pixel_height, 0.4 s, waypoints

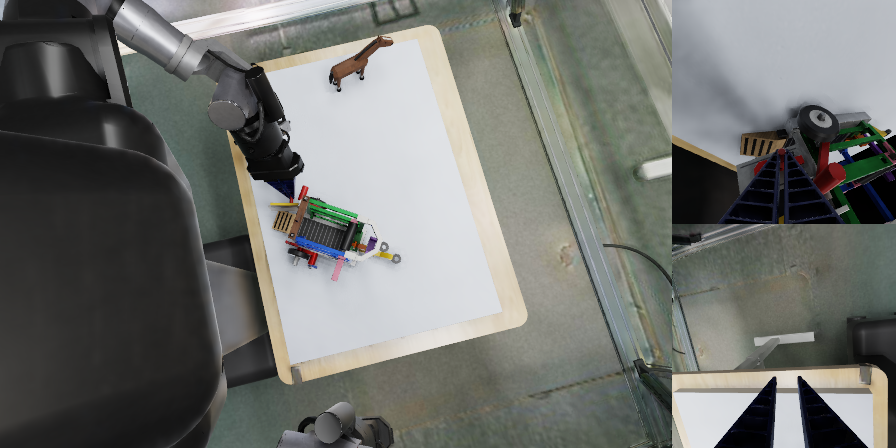R 48 842 -237, 22 96 -16, -97 21 -12, 23. L -102 937 227, 29 86 -41, 94 -33 -2, 7. Camera 995, 0 99 17, 100 0 0

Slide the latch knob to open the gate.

R362424154500500500499 L293192057498519483497
